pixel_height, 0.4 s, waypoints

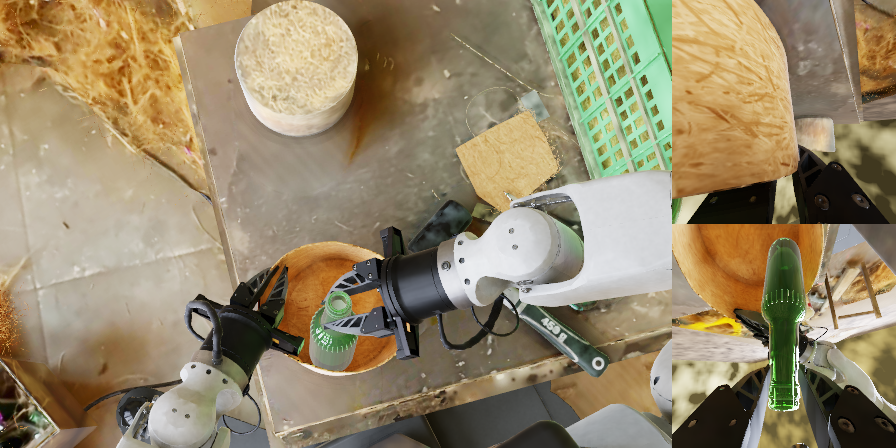R -5 959 103, -82 55 -18, 10 -16 -98, 28. L -75 1091 166, 37 44 82, -92 8 38, 7. Camera 1192, 0 98 21, 100 0 0

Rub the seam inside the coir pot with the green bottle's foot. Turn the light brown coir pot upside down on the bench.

R329306234499501506472 L279272100500500500493
